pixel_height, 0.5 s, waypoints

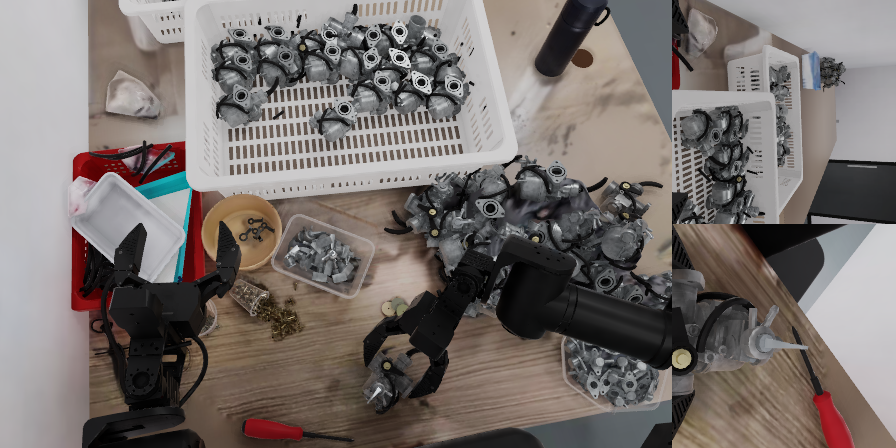R 93 978 74, -39 74 -55, -81 1 58, 83. L -218 739 279, -4 24 97, 100 1 3, 108. Camera 999, 0 94 34, 100 0 0

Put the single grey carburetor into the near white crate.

R395345123498530504459
